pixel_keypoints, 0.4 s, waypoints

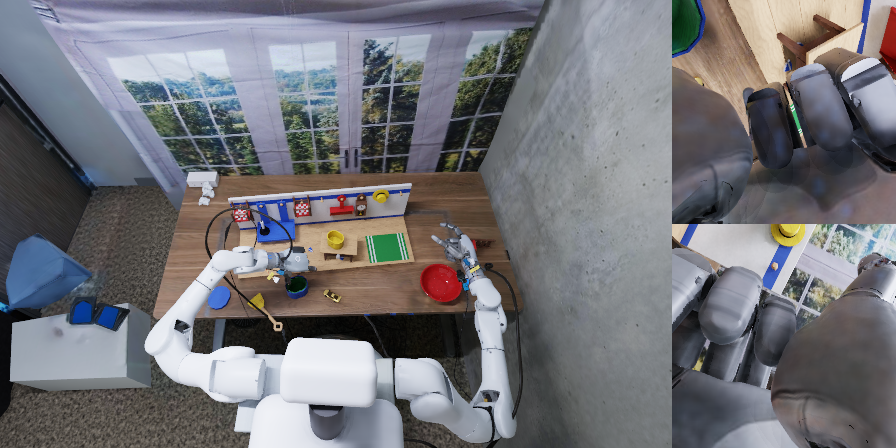R 368 36 1312, -85 -35 40, -52 44 -73, 79, tips -66 -113 244, -65 -206 244, -21 -128 155, -1 -126 152, 16 -134 143. L -141 189 1385, -14 26 96, 86 -44 25, 91, tips -85 121 215, -87 228 213, -33 154 119, -11 157 116, 4 170 108. Camera 1381, 0 -55 -83

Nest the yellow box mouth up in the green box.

R634533500605505503595525497t500500500i500501500r500500500 L475542499484543498464566498t501502500i500500500m500500500
